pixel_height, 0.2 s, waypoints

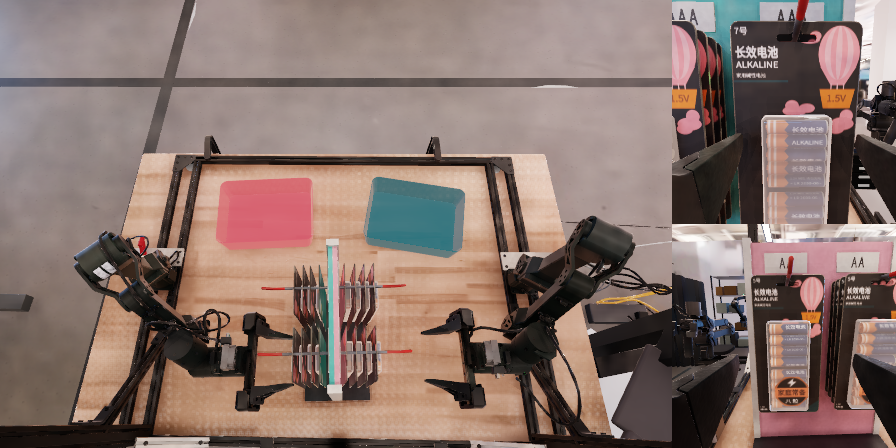R 164 802 98, -99 -17 0, 0 1 100, 79. L -102 807 94, 98 -20 0, 0 0 -100, 79. Camera 1026, -1 91 42, 100 1 0

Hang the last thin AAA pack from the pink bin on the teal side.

R429357225500500500501 L282360220500499500501
